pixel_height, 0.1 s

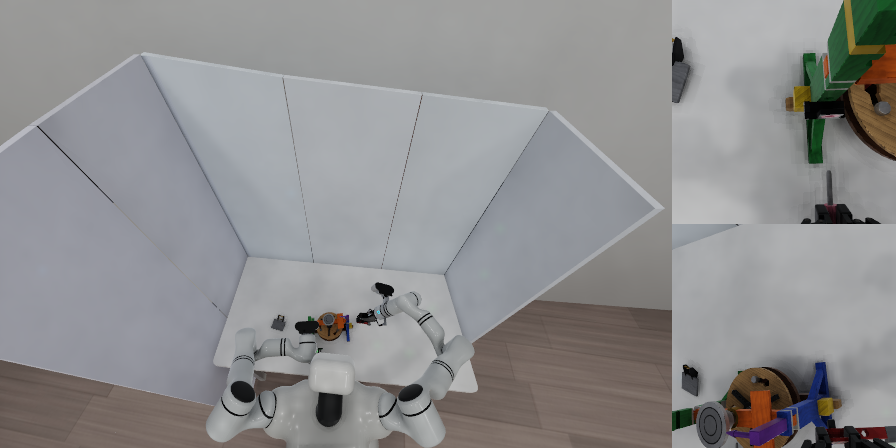R 91 1195 405, -51 86 8, 86 51 -1, 20. L -128 1291 292, -2 99 16, 100 1 4, 12. Camera 1334, -1 77 63, 100 2 0

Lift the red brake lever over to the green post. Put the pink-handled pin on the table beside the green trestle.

R361321140482529503480 L320349030501494499488
